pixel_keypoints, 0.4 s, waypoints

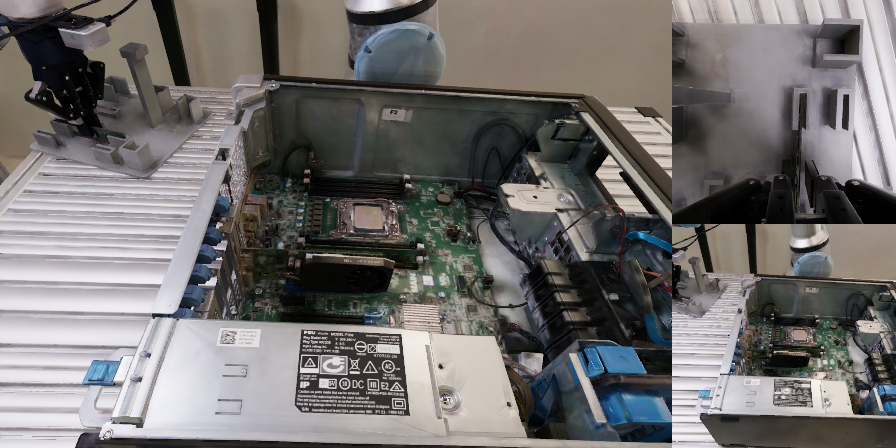R -403 -160 619, -5 69 72, -28 68 -68, 14. Camera 392, 5 -69 -72

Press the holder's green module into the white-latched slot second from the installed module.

R221243501260350493251359509
